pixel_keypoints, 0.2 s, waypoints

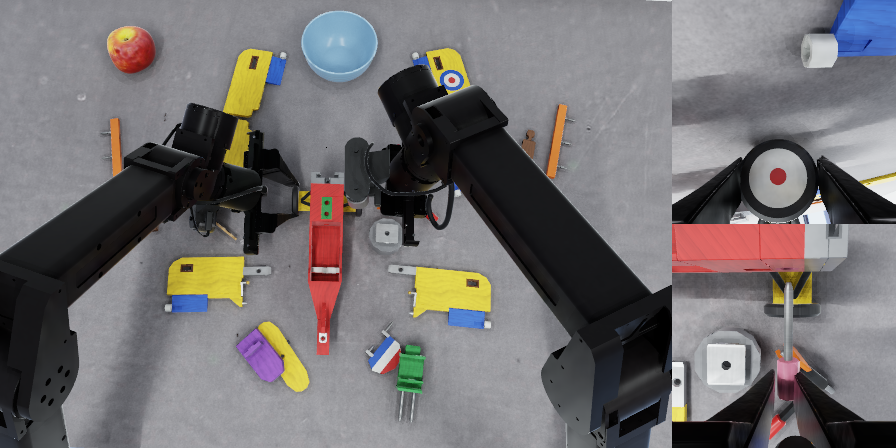R 76 -40 746, -19 23 95, 2 -97 24, 12. L -63 -34 796, 64 13 76, 3 -99 15, 44. Camera 766, 0 -32 -95

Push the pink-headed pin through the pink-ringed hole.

R582413500554467502554446498 L394443500458440499456491501
